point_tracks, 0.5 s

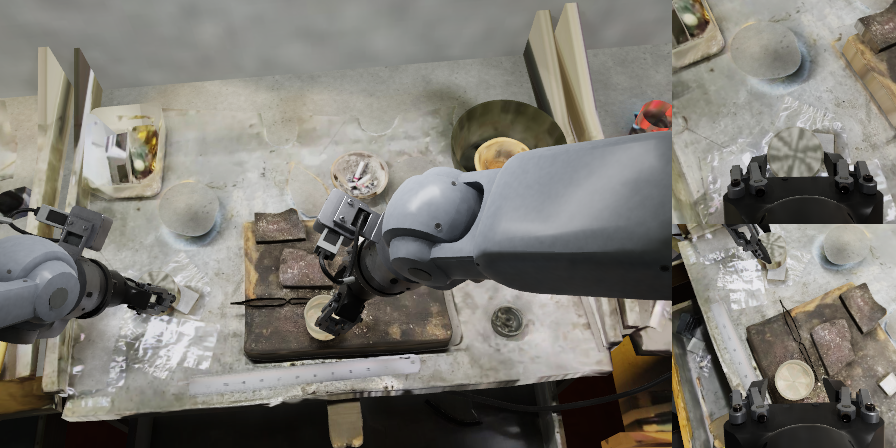R -11 102 797, -34 33 88, 35 -82 45, 64. L -270 101 905, 17 15 98, 93 30 -20, 62. Camera 864, -4 -48 -87
0: (362.8, 279.3, 0.692)
1: (316.0, 331.2, 0.779)
2: (338.9, 274.6, 0.816)
10: (111.9, 289.0, 0.788)
11: (178.5, 301.3, 0.897)
12: (130.4, 283.5, 0.914)

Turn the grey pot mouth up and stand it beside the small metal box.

0: (411.0, 266.9, 0.678)
1: (332.4, 312.2, 0.748)
2: (357.6, 253.8, 0.793)
10: (94.4, 251.1, 0.709)
11: (174.1, 264.6, 0.809)
12: (150.8, 258.6, 0.826)
